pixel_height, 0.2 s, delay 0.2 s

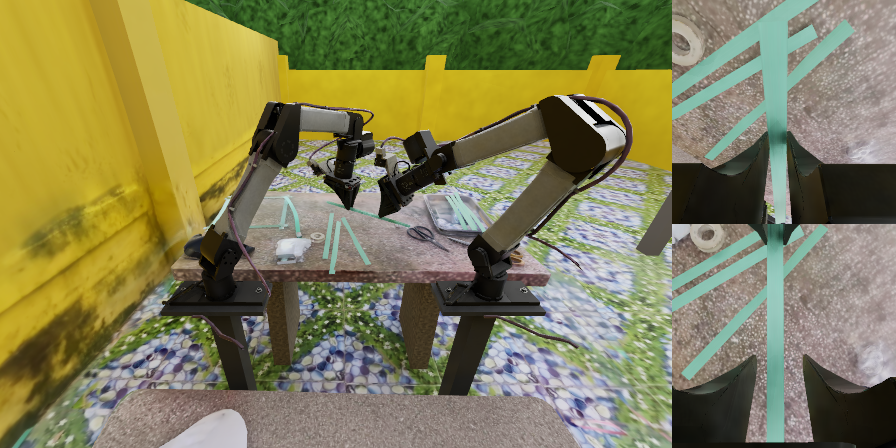R 143 359 749, -64 63 44, 57 0 82, 40. L 38 373 817, -14 99 8, 57 1 82, 14. Camera 469, 0 48 88, 100 0 0

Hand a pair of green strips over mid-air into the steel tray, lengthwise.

R385216093496500497499 L348205095500500500486
